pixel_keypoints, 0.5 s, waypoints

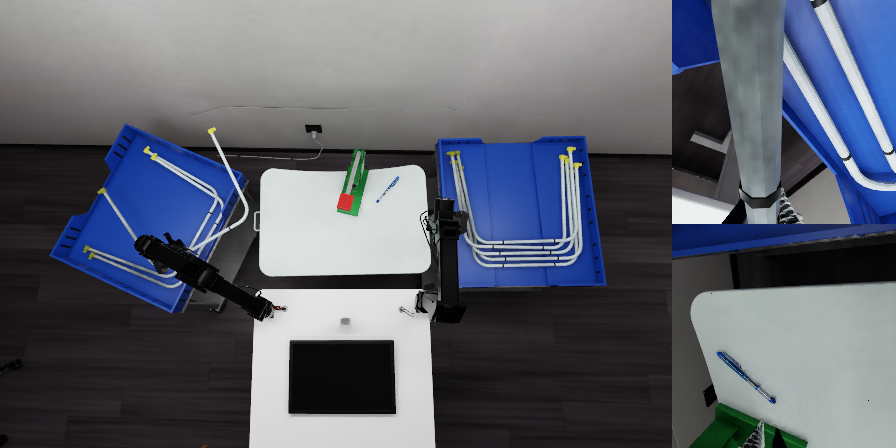R 351 -24 1486, 5 -17 98, -7 98 17, 6. L -582 111 1607, 23 7 97, -51 -84 18, 13. Camera 1712, -2 -20 -98

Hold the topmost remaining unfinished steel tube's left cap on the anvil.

R649503539642495537642509535 L319537510333531510337534512
